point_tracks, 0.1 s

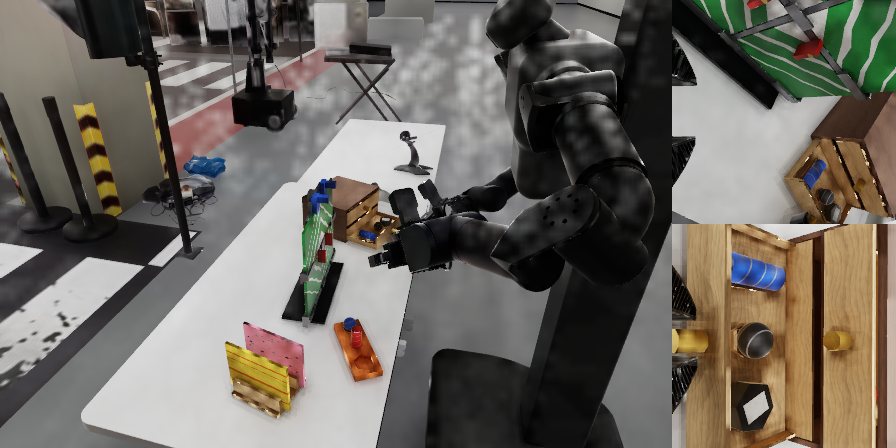R 203 33 1493, -68 28 68, 55 -42 72, 25. L 114 86 1096, -27 20 94, 94 -17 30, 35. Camera 797, 0 -87 -50
0: (427.0, 224.0, 1.412)
1: (394.2, 237.0, 1.477)
2: (400.4, 231.1, 1.509)
10: (403.2, 252.5, 0.983)
11: (393.1, 257.2, 1.104)
12: (372.6, 261.7, 1.087)

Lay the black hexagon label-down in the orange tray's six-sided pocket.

0: (427.7, 219.4, 1.405)
1: (394.4, 232.9, 1.468)
2: (401.2, 226.6, 1.504)
10: (403.2, 252.6, 0.983)
11: (393.3, 257.3, 1.104)
12: (372.5, 261.8, 1.087)
